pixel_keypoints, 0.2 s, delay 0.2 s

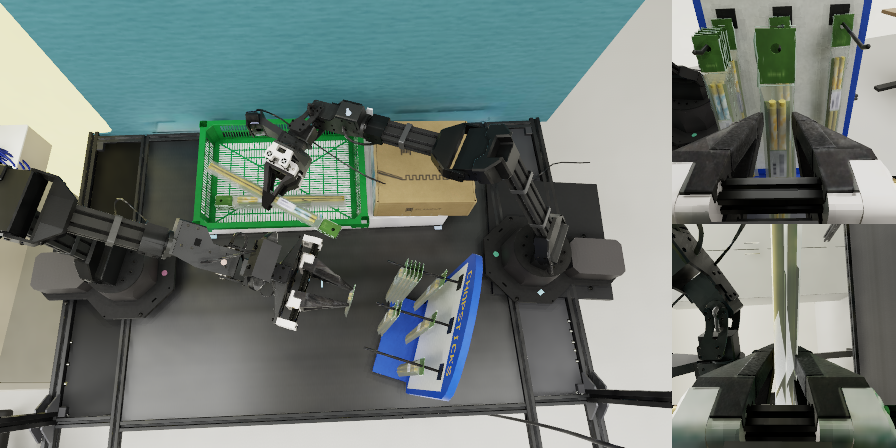R -131 -41 861, -48 86 -16, 7 22 97, 9. L 14 117 743, 96 27 -6, -28 92 -29, 21. Camera 1032, 0 -33 -95

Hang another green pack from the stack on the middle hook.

R462389500430466503433471497 L450584512517624513521607505
